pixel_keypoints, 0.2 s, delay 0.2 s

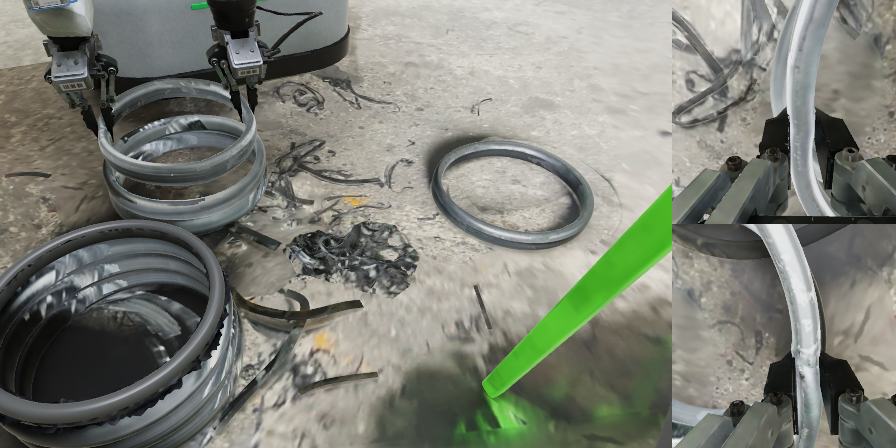R -349 -133 728, 0 76 65, -94 22 -26, 14. L -146 -176 780, -2 73 68, -94 23 -27, 14. Camera 530, 2 -73 -68

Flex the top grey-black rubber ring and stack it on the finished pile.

R228250485283362493232374479 L414224508416334510427331505
